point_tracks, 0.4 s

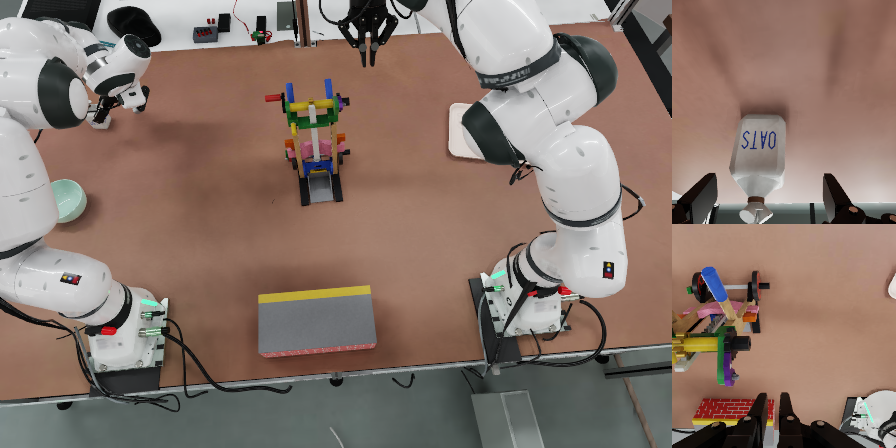R 72 -371 875, 6 72 69, 99 -12 4, 14. L -754 -363 1238, -68 29 67, -2 91 -41, 86. Camera 1050, -1 -42 -91
0: (367.8, 0.2, 0.792)
1: (360.4, 60.4, 0.875)
2: (375.3, 58.9, 0.876)
10: (111.3, 91.1, 1.158)
11: (95.6, 123.8, 1.217)
12: (104.7, 97.6, 1.260)

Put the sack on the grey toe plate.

0: (367.8, 0.2, 0.792)
1: (360.2, 60.5, 0.874)
2: (375.3, 59.0, 0.875)
10: (113.3, 91.2, 1.172)
11: (96.2, 121.9, 1.230)
12: (107.2, 96.3, 1.275)
